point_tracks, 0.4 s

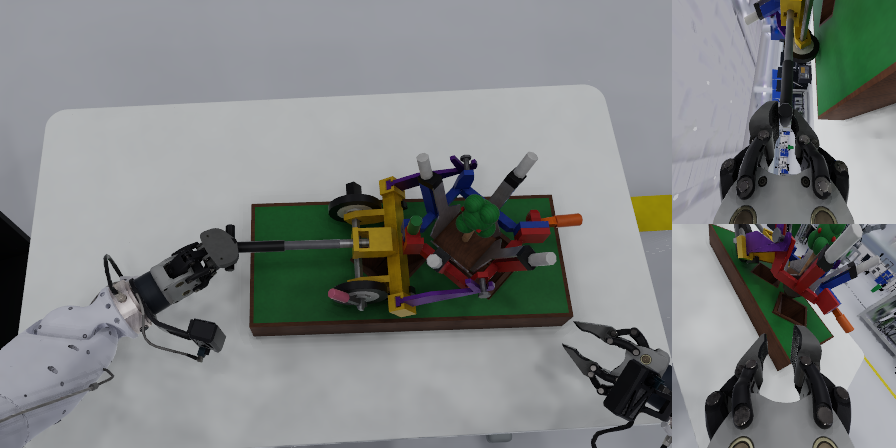R 324 153 907, -77 -49 41, 48 -87 -13, 29. L -151 32 958, 84 -51 19, 4 40 92, 15. Camera 1019, 0 -39 -92
0: (662.2, 389.7, 0.857)
1: (566.6, 352.8, 0.910)
2: (585.6, 322.2, 0.904)
10: (155.7, 290.5, 0.936)
11: (232.7, 250.6, 0.974)
12: (228.3, 241.7, 0.942)

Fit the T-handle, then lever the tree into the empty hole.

0: (662.3, 389.8, 0.857)
1: (566.4, 353.2, 0.910)
2: (585.9, 321.8, 0.904)
10: (116.2, 293.7, 0.937)
11: (193.2, 251.5, 0.970)
12: (190.0, 246.4, 0.952)
